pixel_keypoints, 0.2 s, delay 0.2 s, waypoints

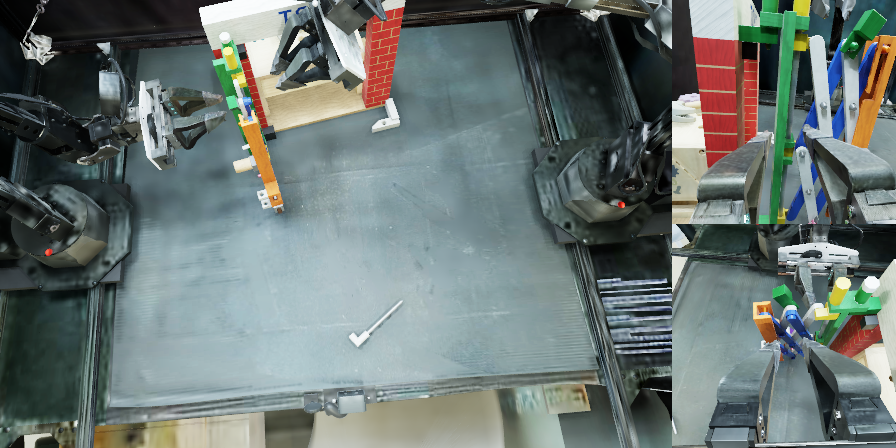R -73 -193 608, -76 41 50, -25 -90 36, 18. L -184 -182 729, 96 -27 -6, 22 88 -42, 25. Camera 818, -1 -32 -95

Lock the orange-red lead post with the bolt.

R515236521457346528449308532 L307365490382356492380318502
